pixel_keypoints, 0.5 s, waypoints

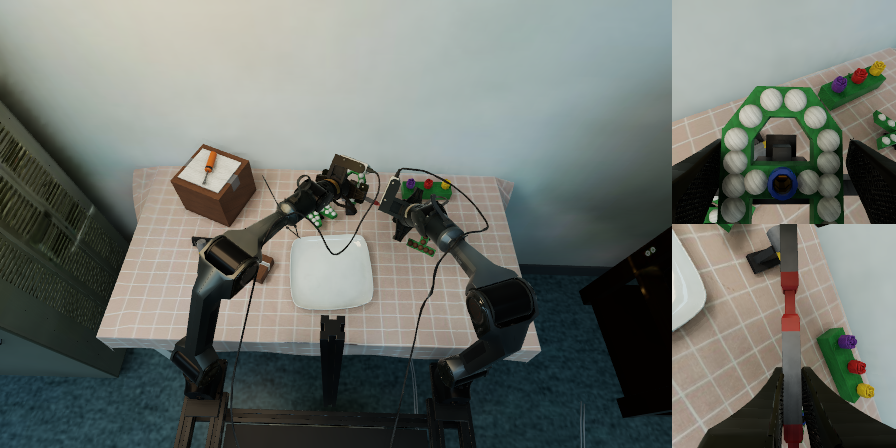R 175 -30 1037, -12 -9 99, 41 -91 -3, 12. L 44 -116 1064, 42 -25 88, 87 39 -31, 86. Camera 1019, 2 -54 -84

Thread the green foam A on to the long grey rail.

R577488500562489500564479501 L494452481530453483494431485
